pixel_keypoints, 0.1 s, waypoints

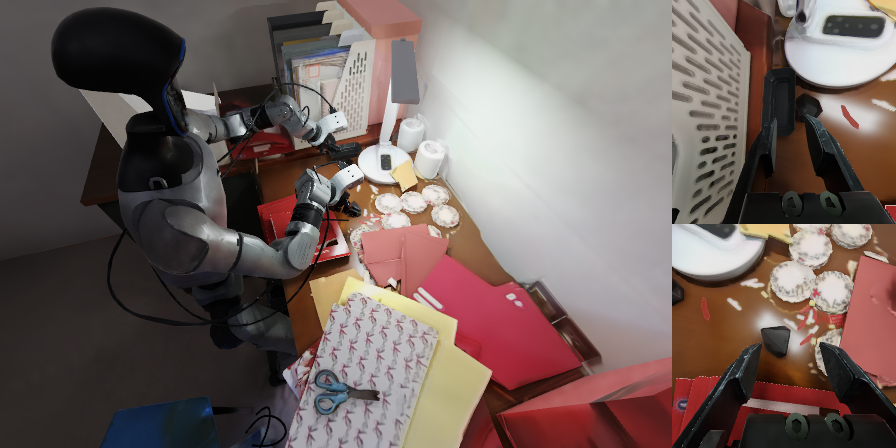R 43 -50 779, 58 21 79, 46 71 -53, 61. L 0 -239 897, 56 11 82, 33 88 -34, 27. Camera 647, 0 -60 -80

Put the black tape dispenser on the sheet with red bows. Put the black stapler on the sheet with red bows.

R487447505509453500523479506 L476363501502392502498378499
